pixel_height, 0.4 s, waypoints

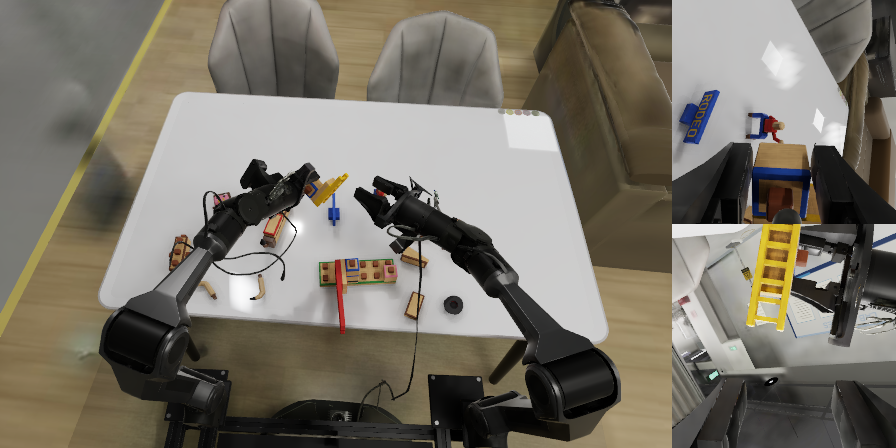R 69 641 456, -78 4 63, -59 -41 -70, 47. L -62 717 523, 49 54 69, 58 -79 21, 31. Camera 960, 0 86 51, 100 0 0

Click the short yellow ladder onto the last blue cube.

R372191316498499500501 L296194195511531550469
